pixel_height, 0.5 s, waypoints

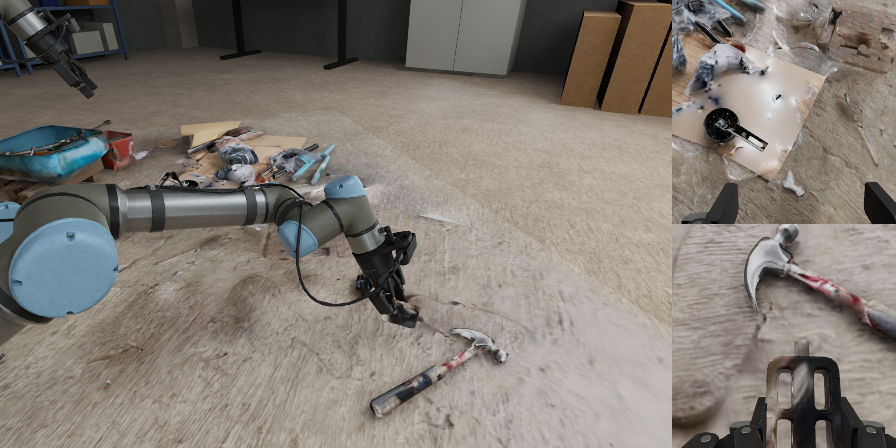R 142 617 679, 43 89 -18, -38 -1 -92, 51. L -665 252 1144, 46 87 20, 38 2 -93, 87. Camera 688, 0 50 86, 100 0 0

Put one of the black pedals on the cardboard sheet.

R401309076500500499460 L093093436500500500501
